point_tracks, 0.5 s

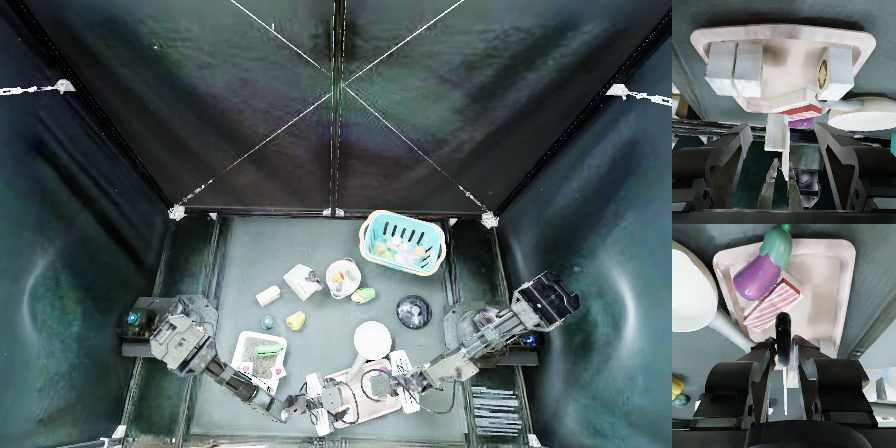R 145 458 1042, -41 46 79, 18 89 -42, 10. L 20 498 1053, 75 13 65, -26 -85 46, 55. Camera 1244, 2 -44 -90
0: (410.8, 379.5, 0.947)
1: (385.5, 378.9, 1.049)
2: (388.1, 390.3, 1.036)
10: (310.1, 405.1, 0.974)
11: (339.6, 383.1, 1.070)
12: (346.6, 411.0, 1.035)

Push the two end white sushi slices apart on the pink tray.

0: (428.5, 392.7, 0.964)
1: (402.6, 391.9, 1.064)
2: (404.2, 399.4, 1.056)
10: (331.3, 412.7, 0.962)
11: (360.8, 393.7, 1.051)
12: (365.8, 412.7, 1.029)
